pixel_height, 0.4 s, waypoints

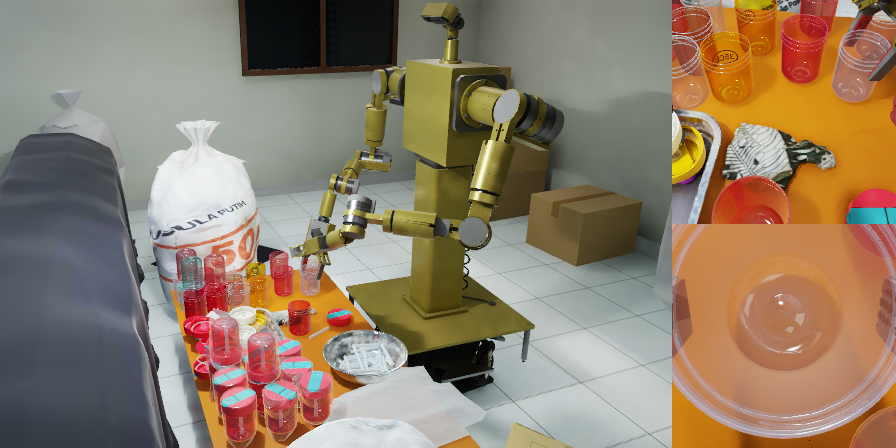R -95 919 1975, -25 93 -28, -75 0 66, 71. L -91 711 1698, -39 48 78, 90 0 45, 81. Camera 997, 0 34 94, 100 0 0

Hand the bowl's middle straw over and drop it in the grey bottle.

R310273085500500500512 L307252286500500500501
